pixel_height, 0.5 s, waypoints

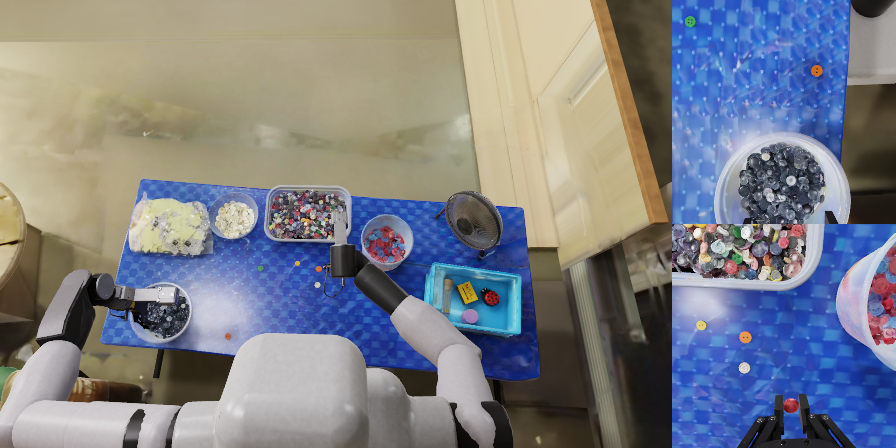R 26 1281 329, -1 99 15, 100 1 1, 13. L -492 1280 217, 17 99 0, 1 0 -100, 70. Camera 1419, 1 94 34, 100 -1 0

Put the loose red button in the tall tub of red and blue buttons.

R362253160515514499497 L153309138500500500501
